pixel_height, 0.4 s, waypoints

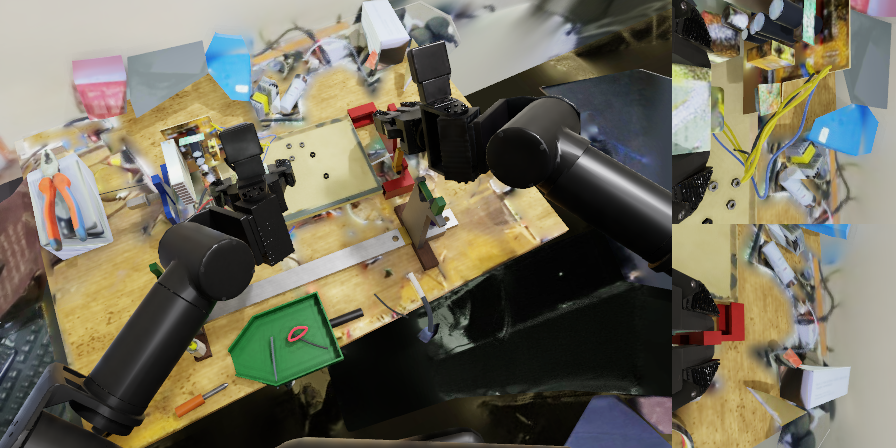R 100 706 528, -27 66 70, 94 0 35, 12. L -154 752 434, -25 66 71, 94 -1 34, 65. Camera 823, 0 91 41, 100 0 0

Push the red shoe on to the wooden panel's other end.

R392114116500500500488 L249168080502500500459
